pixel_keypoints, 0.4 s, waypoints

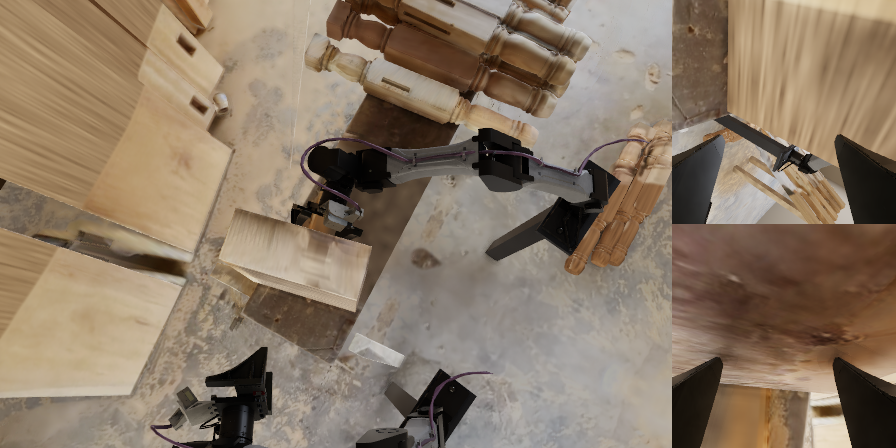R -53 48 1155, -36 93 -1, -89 -34 -31, 87. L -138 267 998, -3 -71 70, -1 -70 -71, 87. Camera 1239, 0 -21 -98

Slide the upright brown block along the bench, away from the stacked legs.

R495479507503568506455548507 L422805500424688498430733502
